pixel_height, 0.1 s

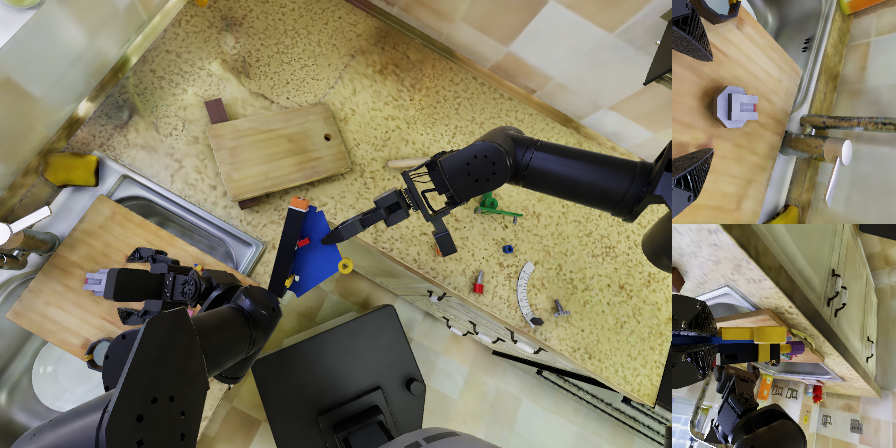R 76 652 99, -82 40 -41, -26 -90 -36, 6. L -315 729 13, -81 59 5, 6 0 100, 83. Camera 799, 14 97 19, 99 -14 0

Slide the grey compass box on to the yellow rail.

R327239147500500500494 L122284070500501501501
